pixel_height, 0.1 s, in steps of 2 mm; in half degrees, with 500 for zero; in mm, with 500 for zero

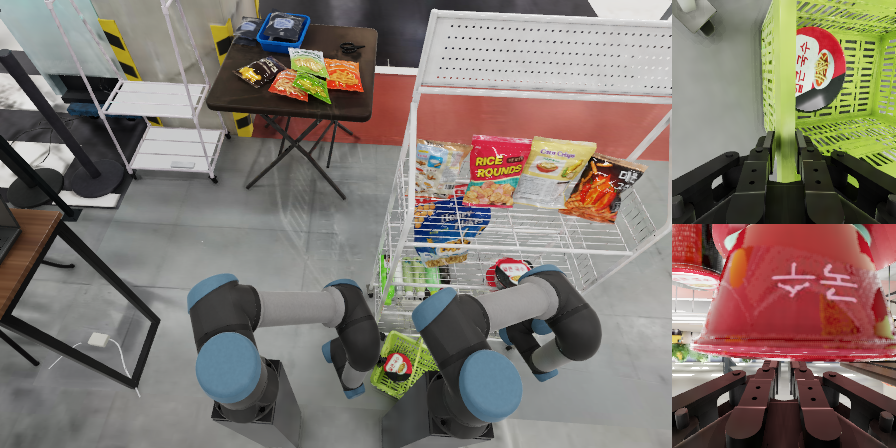R 742 1322 711, 0 26 97, -100 0 0, 9. L 209 1661 409, 34 93 -17, 83 -38 -41, 17. Camera 1849, 2 83 56, 100 -2 0

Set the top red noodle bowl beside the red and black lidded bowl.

R513264263500500500500 L377363094500500500483
